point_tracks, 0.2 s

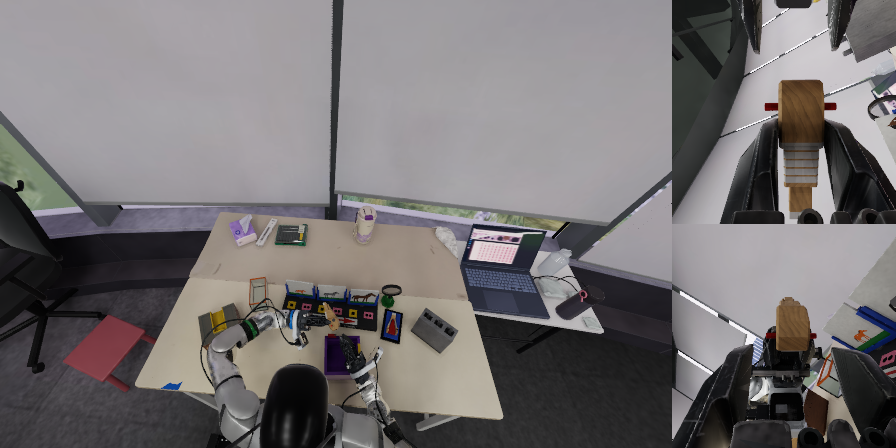R 23 355 823, -48 -84 28, 17 22 96, 50. L -24 310 844, 99 -1 -17, 17 23 96, 26. Camera 1019, 3 -67 -74
0: (362.7, 376.4, 0.790)
1: (341.6, 340.2, 0.790)
2: (344.7, 335.9, 0.856)
10: (292.5, 319.6, 0.864)
11: (329.9, 320.5, 0.866)
12: (327.0, 322.3, 0.821)

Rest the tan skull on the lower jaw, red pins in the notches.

0: (362.8, 376.3, 0.790)
1: (341.7, 340.2, 0.789)
2: (344.9, 335.9, 0.857)
10: (292.2, 318.8, 0.864)
11: (328.8, 319.7, 0.853)
12: (327.6, 320.5, 0.834)
